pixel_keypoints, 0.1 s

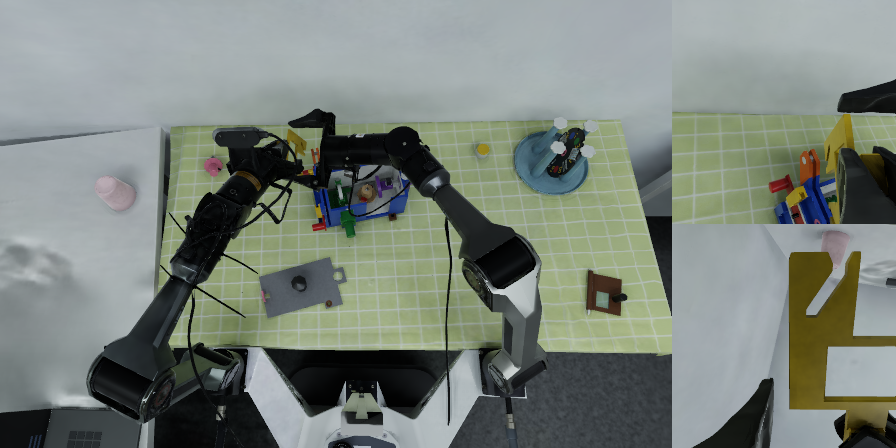R -84 -141 811, -93 -5 36, -9 99 -11, 99. L -105 -145 784, 31 -61 73, 93 6 -36, 11. Camera 999, -6 -33 -94

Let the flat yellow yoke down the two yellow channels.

R521392495467347496460439497 L416436500449385502440385497
